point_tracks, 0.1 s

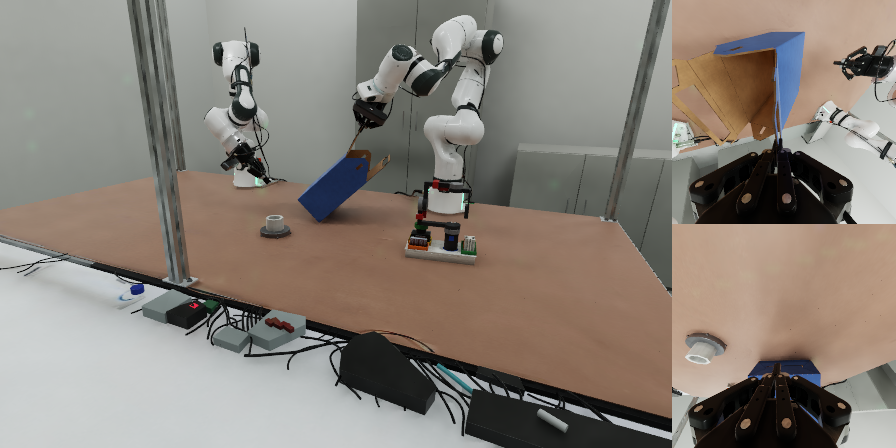R -285 -179 1613, 63 76 16, 15 -32 94, 0. L 98 -368 1505, -31 48 82, -87 -49 -5, 4. Camera 487, 0 -95 -32
0: (247.7, 158.0, 1.594)
1: (266.3, 181.3, 1.603)
2: (267.9, 180.3, 1.622)
10: (373.6, 106.0, 1.406)
11: (358.8, 127.0, 1.504)
12: (364.2, 130.1, 1.505)

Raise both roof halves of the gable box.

0: (247.7, 158.0, 1.594)
1: (266.4, 181.3, 1.603)
2: (267.9, 180.3, 1.622)
10: (364.6, 95.9, 1.390)
11: (356.3, 120.9, 1.490)
12: (361.4, 122.4, 1.489)
